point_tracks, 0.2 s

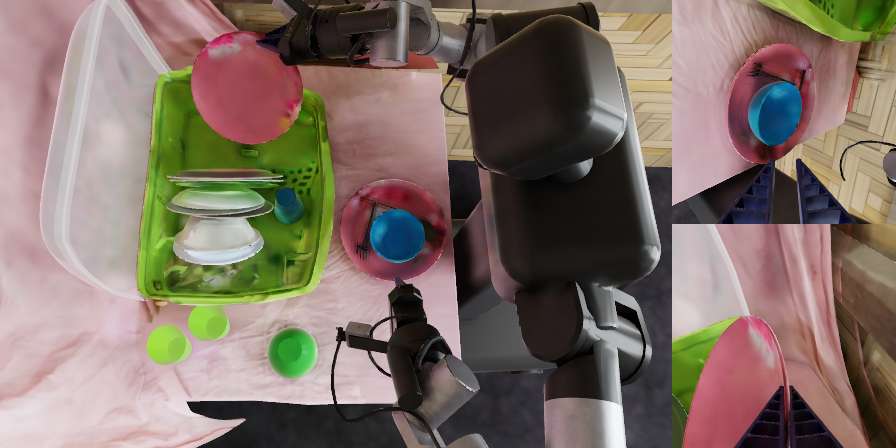R -146 -357 1149, -87 -11 49, 32 -87 38, 5. L 113 114 1088, -14 -49 86, -9 -86 -50, 19. Camera 1261, 0 -28 -96
0: (313.4, 37.7, 1.091)
1: (258.6, 45.4, 1.144)
2: (263.4, 35.7, 1.154)
10: (413.7, 327.5, 0.984)
11: (396.8, 277.3, 1.078)
12: (397.6, 294.3, 1.097)

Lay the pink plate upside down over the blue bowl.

0: (332.1, 26.7, 1.091)
1: (275.2, 36.8, 1.140)
2: (278.5, 29.6, 1.149)
10: (410.9, 317.4, 0.997)
11: (392.0, 264.3, 1.082)
12: (391.8, 280.9, 1.105)
